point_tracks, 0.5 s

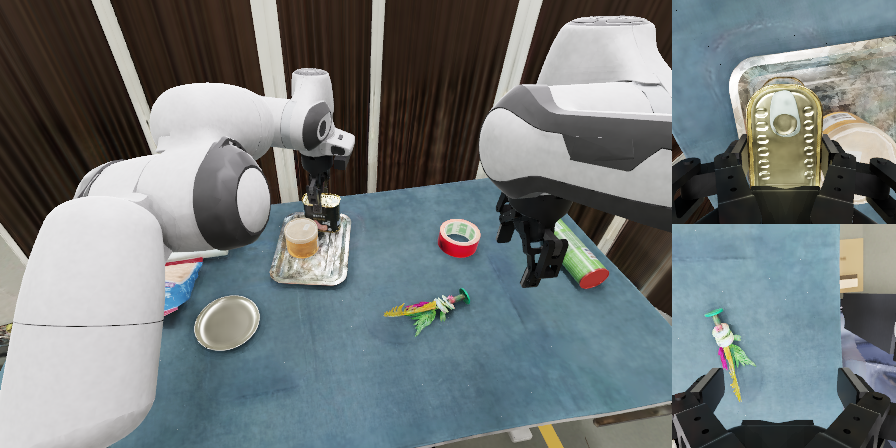R 271 54 587, 4 75 66, 7 66 -75, 85. L -40 -61 1002, 3 75 66, -22 65 -73, 50. Camera 740, -3 -74 -67
0: (539.8, 196.1, 0.507)
1: (501.8, 235.9, 0.626)
2: (530.7, 286.5, 0.547)
10: (317.4, 160.3, 0.923)
11: (316.9, 208.7, 0.977)
12: (323.8, 192.2, 1.028)

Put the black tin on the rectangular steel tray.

10: (318.0, 167.6, 0.939)
11: (319.2, 209.5, 1.009)
12: (322.0, 202.3, 1.030)
